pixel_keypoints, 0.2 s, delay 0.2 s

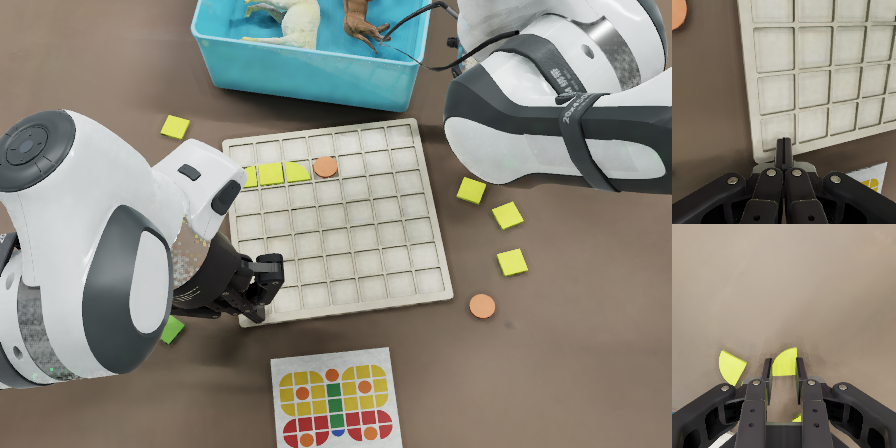R 175 -87 993, 13 38 92, 55 74 -38, 23. L -79 84 903, 36 39 85, 93 -25 -28, 1. Camera 860, 0 -46 -89

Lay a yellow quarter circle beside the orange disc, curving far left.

R661279477650360475663379484 L363577507433636506414643506
